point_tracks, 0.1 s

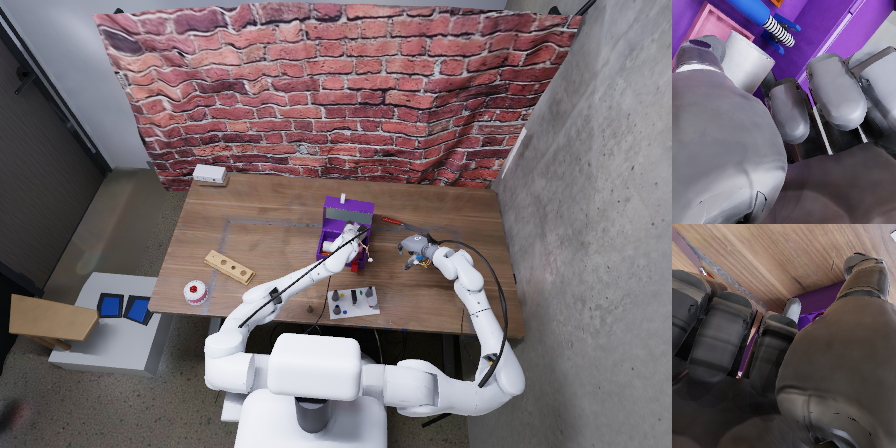R 257 135 1440, -2 55 83, 13 83 -55, 49, tips -65 -135 235, -61 -193 236, -28 -144 134, -8 -148 132, 10 -153 129. L 63 93 1597, -38 46 80, 17 -82 55, 35, tips -69 144 219, -69 190 220, -32 146 135, -10 144 129, 6 152 117. Camera 1440, 2 -56 -83
0: (410.4, 243.6, 1.340)
1: (402.5, 252.1, 1.458)
2: (406.7, 268.2, 1.421)
3: (-0.065, -0.135, 0.235)
4: (-0.061, -0.193, 0.236)
5: (-0.028, -0.144, 0.134)
6: (-0.008, -0.148, 0.132)
7: (0.010, -0.153, 0.129)
10: (363.8, 233.6, 1.501)
11: (352.1, 240.8, 1.612)
12: (350.2, 251.9, 1.582)
13: (-0.069, 0.144, 0.219)
14: (-0.069, 0.190, 0.220)
15: (-0.032, 0.146, 0.135)
16: (-0.010, 0.144, 0.129)
17: (0.006, 0.152, 0.117)

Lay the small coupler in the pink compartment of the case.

0: (410.4, 243.6, 1.340)
1: (402.4, 251.7, 1.459)
2: (406.7, 268.6, 1.420)
10: (364.3, 234.6, 1.506)
11: (351.9, 245.1, 1.608)
12: (351.1, 249.2, 1.596)
15: (-0.032, 0.146, 0.134)
